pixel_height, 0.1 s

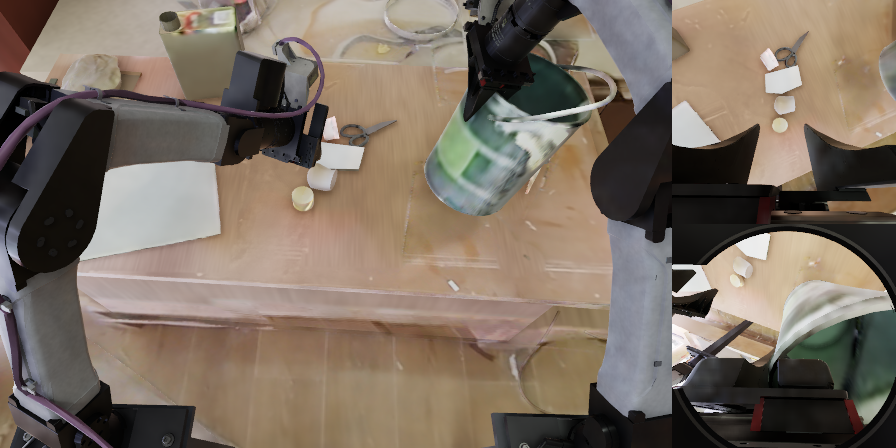R 194 477 465, -29 94 15, 95 27 14, 6. L -70 595 497, 37 67 64, 89 -7 -44, 70. Camera 759, -1 87 49, 100 1 0

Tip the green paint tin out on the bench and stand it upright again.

R476109293500499503494 L290148151499497509501
